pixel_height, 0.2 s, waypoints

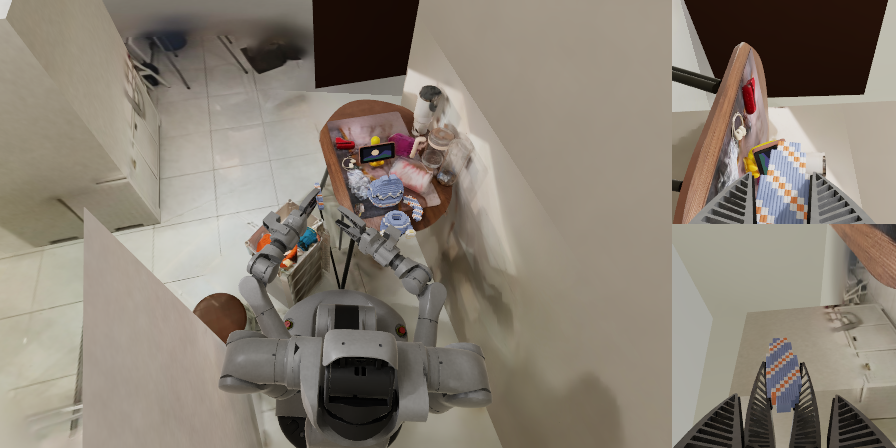R 37 1074 679, -73 -1 68, -7 100 -6, 70. L -52 1068 760, 46 9 88, 7 -100 7, 41. Camera 1194, 2 86 52, 100 -2 0

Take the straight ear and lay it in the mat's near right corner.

R334210123504501501499 L316196126500500500459
